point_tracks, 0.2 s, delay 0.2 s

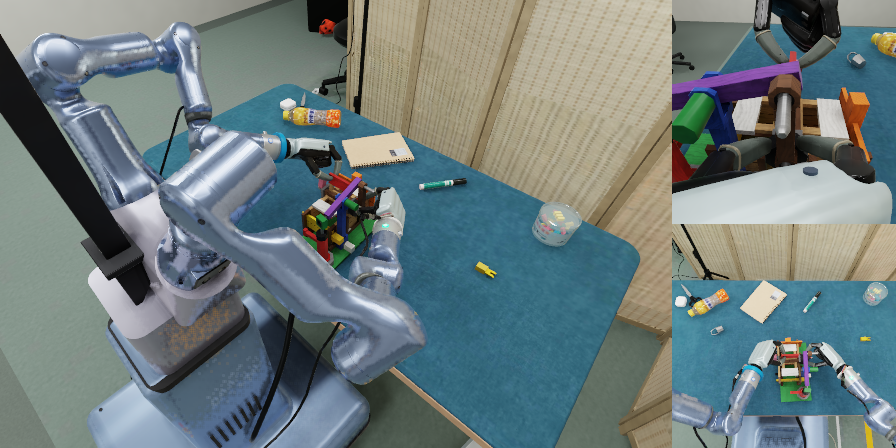R 58 -53 936, -75 -16 64, 59 -59 55, 21, tips -6 74 133, -4 119 139, -12 86 85, -30 85 81, -49 91 78. L -6 -113 955, 56 82 11, 65 -52 56, 6, tips -8 79 131, -6 112 137, 5 86 86, 23 87 81, 41 93 79. Camera 780, 0 -68 -73
0: (402.1, 208.7, 0.860)
1: (354.9, 207.1, 0.925)
2: (364.2, 197.7, 0.948)
3: (-0.006, 0.074, 0.133)
4: (-0.004, 0.119, 0.139)
5: (-0.012, 0.086, 0.085)
6: (-0.030, 0.085, 0.081)
7: (-0.049, 0.091, 0.078)
10: (306.1, 137.9, 0.942)
11: (336.9, 176.4, 0.962)
12: (330.2, 181.1, 0.948)
13: (-0.008, 0.079, 0.131)
14: (-0.006, 0.112, 0.137)
15: (0.005, 0.086, 0.086)
16: (0.023, 0.087, 0.081)
17: (0.041, 0.093, 0.079)

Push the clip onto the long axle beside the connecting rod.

0: (408.6, 209.3, 0.849)
1: (359.8, 208.2, 0.913)
2: (370.6, 197.2, 0.939)
3: (-0.006, 0.075, 0.132)
10: (306.2, 137.9, 0.942)
11: (336.2, 176.9, 0.961)
12: (330.9, 180.5, 0.950)
14: (-0.006, 0.111, 0.137)
